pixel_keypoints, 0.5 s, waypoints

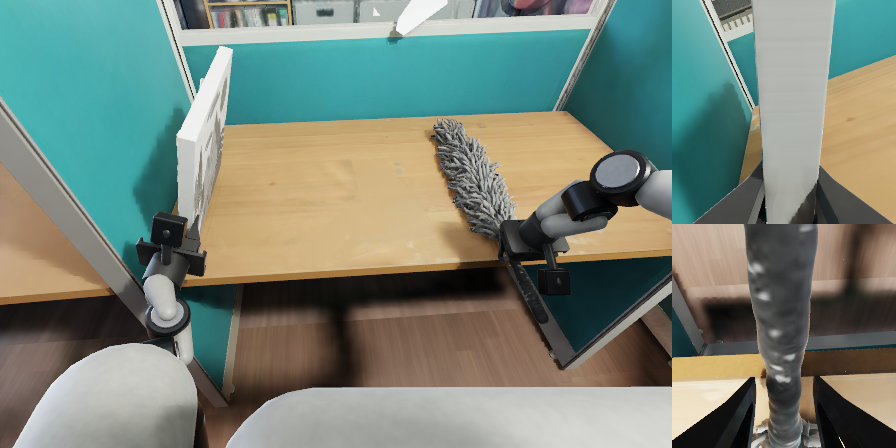R 351 65 662, -1 51 86, -100 3 -3, 37. L -264 -8 597, 4 -76 65, 95 24 23, 22. Base. Camera 544, 0 -69 -72

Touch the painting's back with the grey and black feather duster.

R731470391711523410670525409 L329559535353478524343479541
